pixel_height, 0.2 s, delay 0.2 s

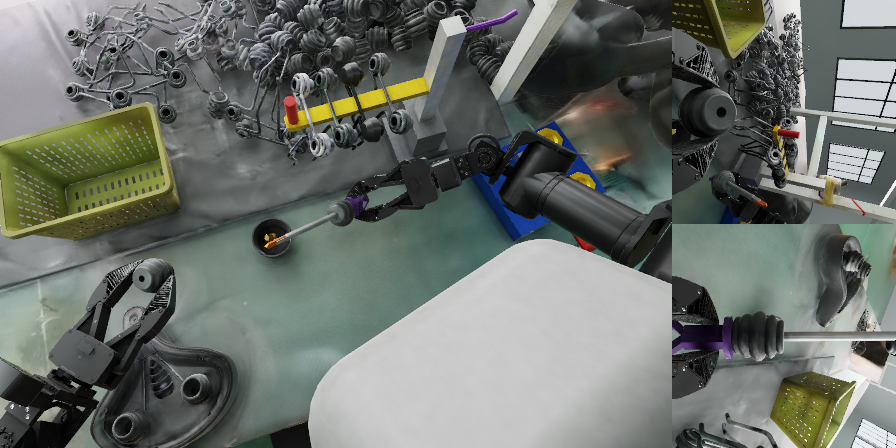R 31 811 278, -89 41 -21, -36 -33 88, 23. L -264 647 120, 45 17 88, 89 -11 -43, 50. Camera 894, 0 96 29, 100 0 0

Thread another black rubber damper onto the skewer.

R352207083500500500477 L193265285512508493459
